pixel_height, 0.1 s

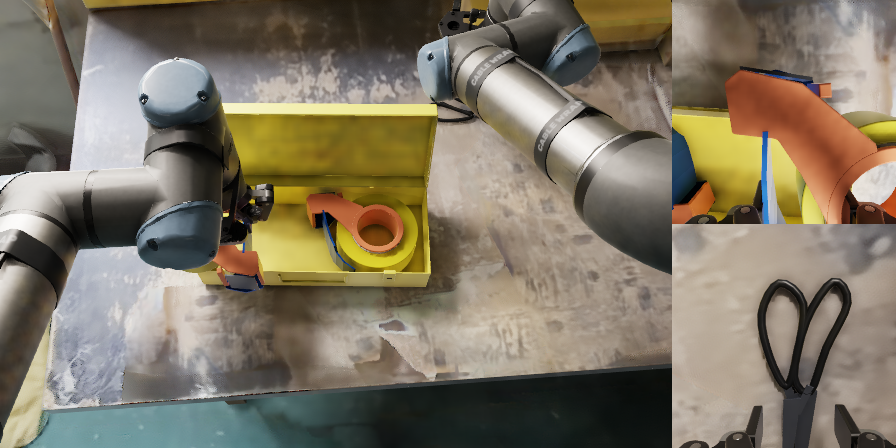R 241 916 658, 0 100 0, 22 0 98, 53. L -160 811 375, 0 100 1, -100 0 -6, 48. Camera 957, -1 91 42, 100 1 0

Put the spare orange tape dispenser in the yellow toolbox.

R484101042 L271200131500459500460
